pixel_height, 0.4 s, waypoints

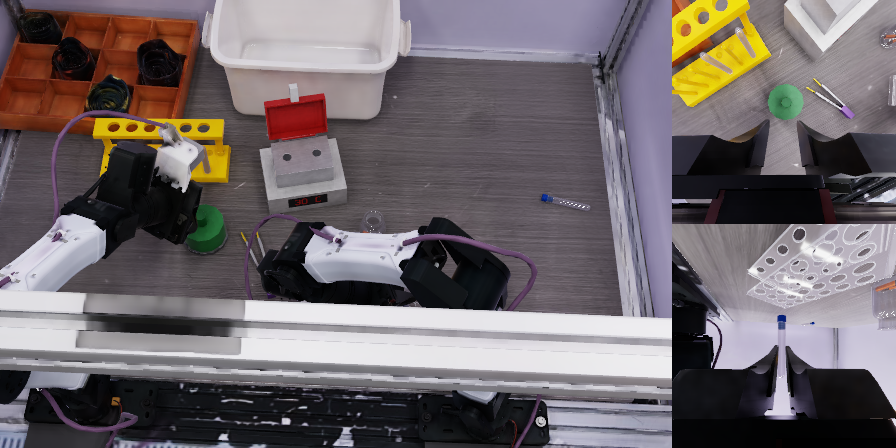R 113 1176 549, 57 80 18, -31 0 95, 11. L -247 1175 691, 38 71 59, 85 -2 -53, 43. Camera 1284, 0 87 50, 100 0 0

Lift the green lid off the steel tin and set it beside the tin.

R405296108500500500489 L186213114505504499501
